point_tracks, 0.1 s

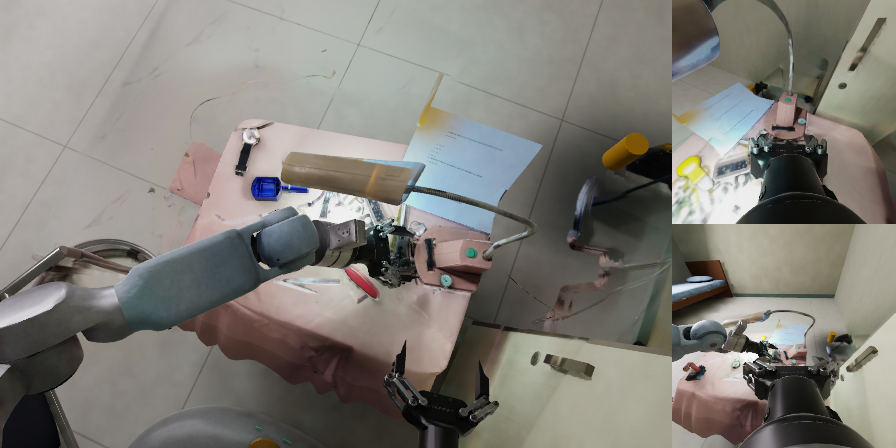R 151 179 693, 19 -64 75, 97 24 -4, 104. L 150 62 932, 76 12 63, 7 96 -27, 81. Camera 949, 0 -27 -96
0: (439.0, 429.2, 0.603)
1: (399.2, 338.5, 0.695)
2: (483.9, 359.8, 0.690)
10: (369.1, 250.5, 0.856)
11: (416.9, 282.3, 0.918)
12: (411.1, 230.7, 0.945)

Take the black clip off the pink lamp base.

10: (372.1, 249.7, 0.860)
11: (419.5, 281.3, 0.922)
12: (414.0, 230.6, 0.949)
